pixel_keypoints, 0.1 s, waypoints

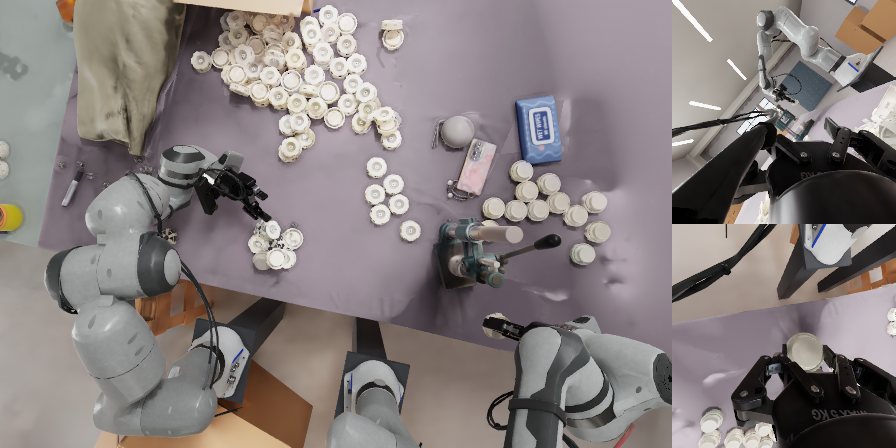R 399 256 788, -23 10 97, -89 -42 -17, 62. L -188 -39 878, 79 51 -34, -6 61 79, 88. Camera 1025, -6 -1 -100

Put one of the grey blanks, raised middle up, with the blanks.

R727657521690652511677641522 L403449500435496496430461504
